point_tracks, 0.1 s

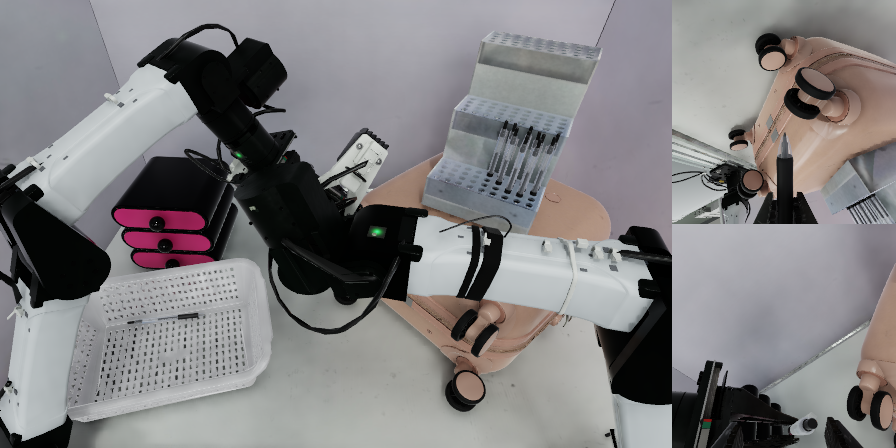R -21 -58 546, 4 -56 83, 78 54 33, 45. L -62 -47 631, 50 58 64, 39 -81 43, 8. Camera 685, 2 -76 -65
0: (312.9, 232.0, 0.446)
1: (301.8, 167.8, 0.535)
2: (339.0, 194.9, 0.556)
10: (248.5, 140.7, 0.554)
11: (300.6, 187.9, 0.637)
12: (293.1, 201.6, 0.625)

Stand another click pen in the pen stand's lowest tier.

0: (314.5, 232.5, 0.452)
1: (302.5, 169.3, 0.541)
2: (341.1, 195.1, 0.561)
10: (244.8, 135.9, 0.544)
11: (298.9, 185.3, 0.624)
12: (293.4, 195.3, 0.616)
